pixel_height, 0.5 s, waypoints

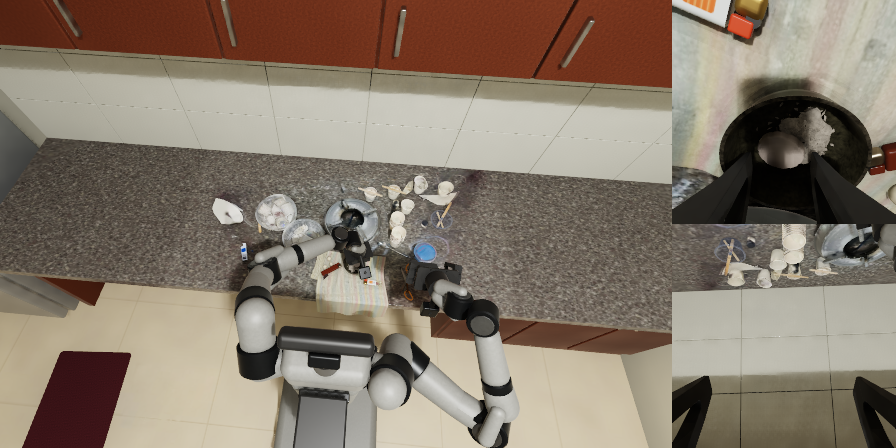R 265 893 406, 6 61 79, -99 -4 10, 89. L 91 1265 584, -1 100 0, -97 -1 -24, 37. Camera 1298, 1 86 51, 100 -1 0

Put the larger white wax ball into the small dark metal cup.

R429264406500500500499 L350257058505485502499
